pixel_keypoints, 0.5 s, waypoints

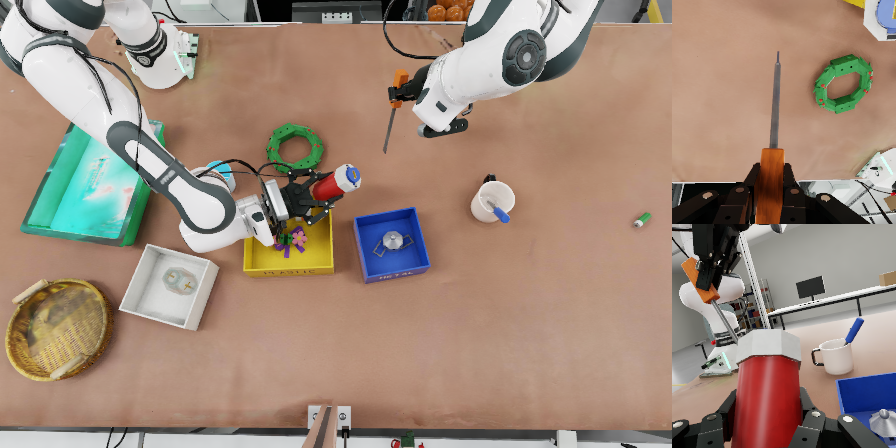R -3 -89 947, 92 -35 17, 37 93 -9, 53. L 136 -274 865, -34 -14 93, -93 22 -30, 21. Camera 1039, -1 -32 -95

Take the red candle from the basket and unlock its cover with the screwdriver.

R452469487498434481503454485 L566311567554340575562334561
